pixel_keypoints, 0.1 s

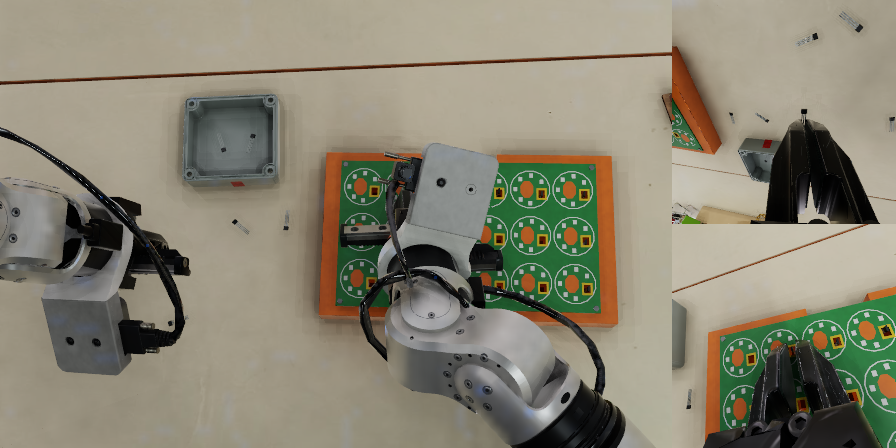R 64 -24 684, 3 -57 82, 100 -5 -7, 7. L -137 24 668, 28 14 95, -96 -1 29, 2. Camera 690, -8 -26 -96

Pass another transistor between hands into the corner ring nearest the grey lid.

R588599500561456500601454500 L240519474338532473357526472
